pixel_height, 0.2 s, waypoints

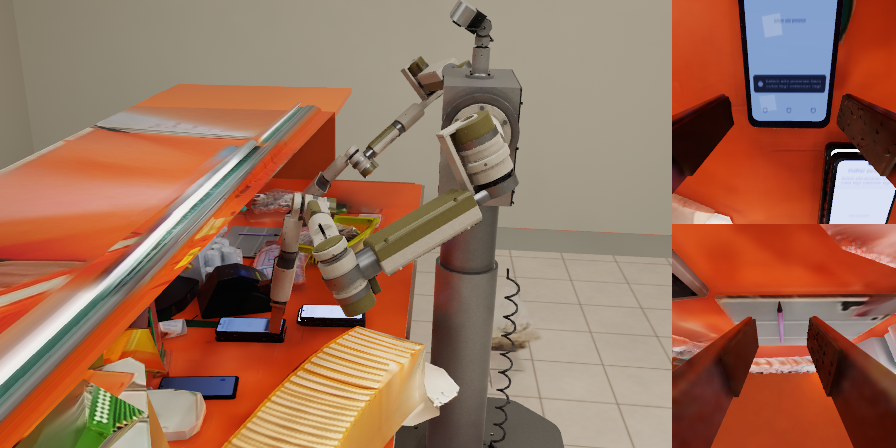R -150 805 2269, -66 75 9, -12 0 -99, 39. L -143 834 1618, -17 98 1, 5 0 100, 84. Camera 884, 0 34 94, 100 0 0

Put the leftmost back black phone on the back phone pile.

R290217079500500500499 L272320056500499501500
